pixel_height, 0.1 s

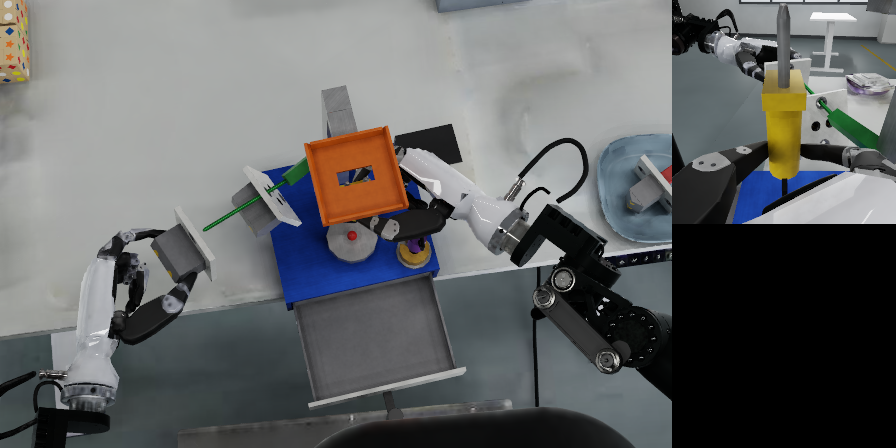R 21 1004 320, -96 14 -23, -23 0 97, 21, tips -15 123 191, -16 172 200, -26 128 150, -48 134 144, -69 139 137. L -175 1026 270, 81 -8 58, -58 0 81, 51, tips 57 120 194, 59 193 202, 60 136 146, 80 139 136, 101 145 128. Camera 1181, 0 96 29, 100 0 0

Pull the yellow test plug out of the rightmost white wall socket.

R356207177500500500484t500500500i500500500 L184250153500500500483t500499500i500499500
